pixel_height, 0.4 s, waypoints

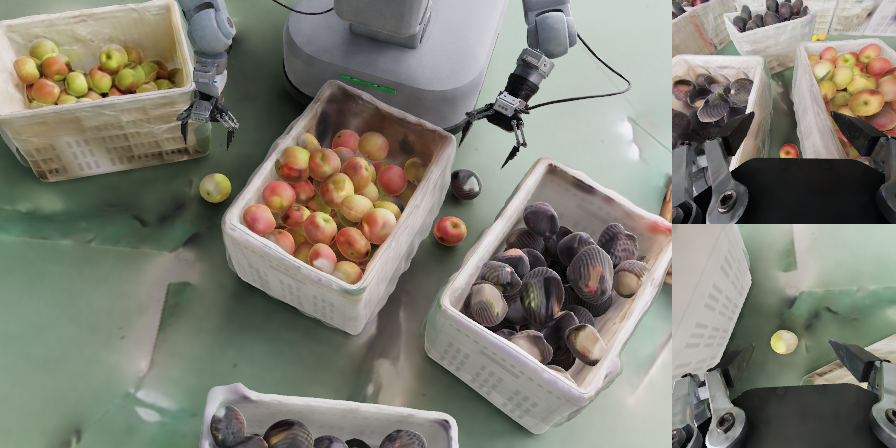R -270 1286 957, -12 90 -42, -99 -8 12, 101. L 356 1116 818, -46 59 -67, -82 1 57, 101. Camera 1496, 3 86 50, 100 -4 0

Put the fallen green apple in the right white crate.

R218163108504509497500
